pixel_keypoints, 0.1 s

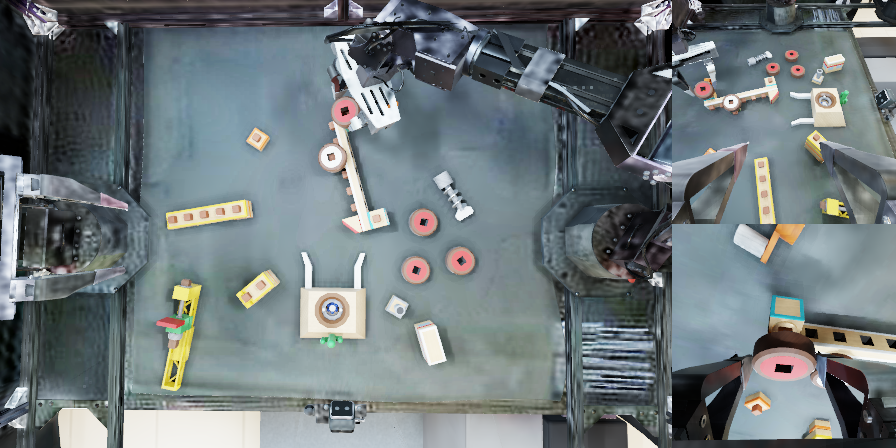R 19 -196 618, -21 15 97, 41 91 -5, 51. L -243 15 398, 79 5 61, -3 100 -4, 60. Camera 700, -2 -4 -100

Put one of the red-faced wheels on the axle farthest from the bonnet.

R532272509508319505516342509 L133516500278578500281463500
